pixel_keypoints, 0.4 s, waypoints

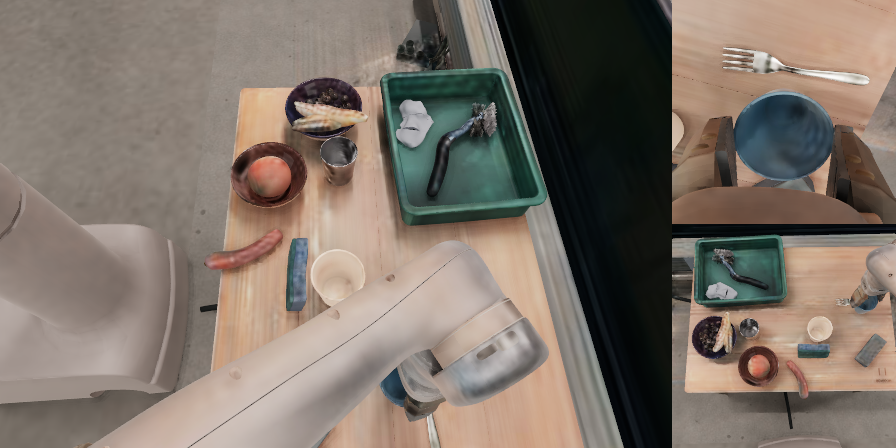R 99 217 609, -2 45 89, 29 85 -43, 86. Camera 754, 0 -45 -89

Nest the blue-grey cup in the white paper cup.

R589700464563687458580757486
